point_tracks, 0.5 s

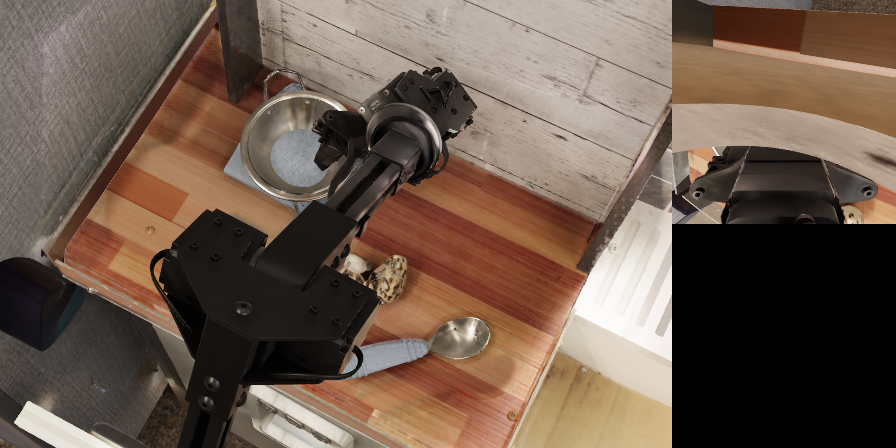R 13 -51 912, -39 20 90, 86 43 28, 32. Camera 864, 0 -37 -93
0: (419.7, 119.6, 0.805)
1: (324.3, 147.2, 0.905)
2: (379.3, 175.8, 0.920)

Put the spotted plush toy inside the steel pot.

0: (441.1, 111.4, 0.774)
1: (342.3, 138.4, 0.876)
2: (398.7, 170.7, 0.889)
